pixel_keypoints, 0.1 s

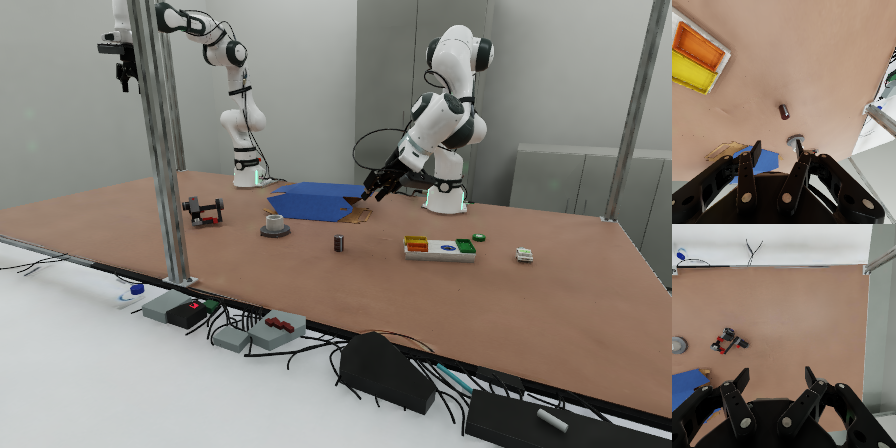R -778 -501 1503, -8 94 32, -89 -22 41, 89. L 106 -80 1168, -54 63 56, -74 -2 -68, 60. Camera 487, 0 -95 -32

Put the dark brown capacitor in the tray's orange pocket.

L553435512520475507535473513
